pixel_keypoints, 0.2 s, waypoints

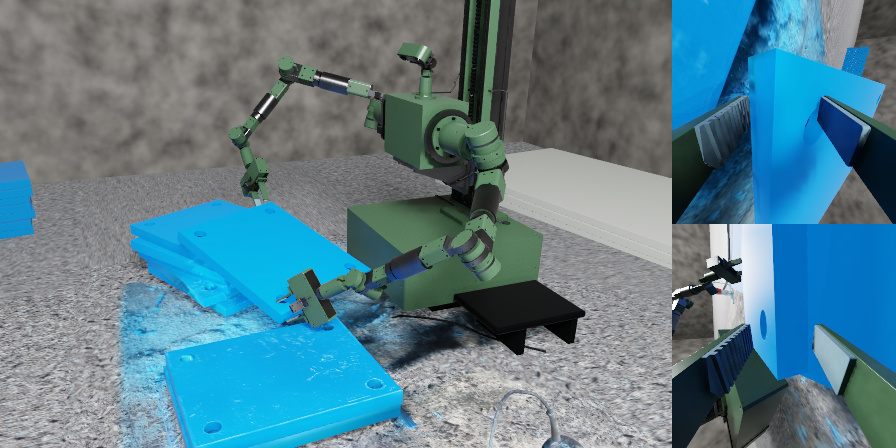R -277 -82 2217, 32 83 -45, -47 56 68, 55. L -145 251 1730, -68 38 63, -48 -88 2, 61. Camera 965, 0 -94 -34

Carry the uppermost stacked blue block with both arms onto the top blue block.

R415427501428458504422471498 L477607501445608501456639502
